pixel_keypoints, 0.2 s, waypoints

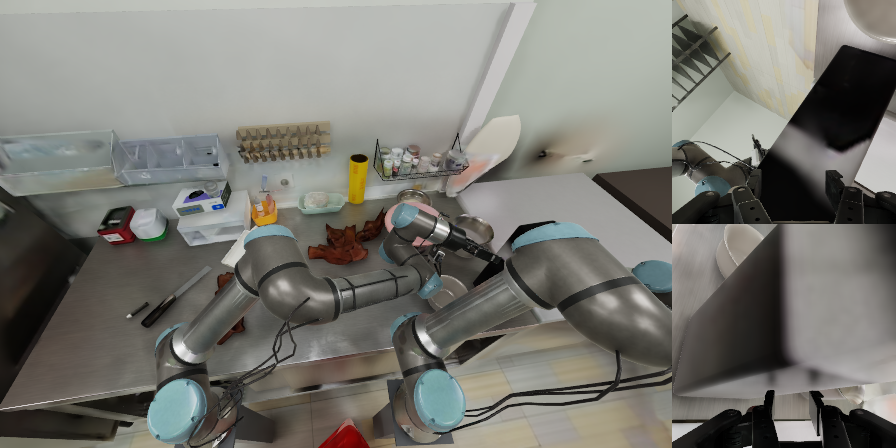R 716 162 899, -54 0 84, -11 -99 -7, 35. L 470 95 782, 91 39 12, -1 -26 97, 62. Camera 925, 0 -66 -75

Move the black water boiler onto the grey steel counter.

R750577499704577499704559499 L620523498645538503663554492
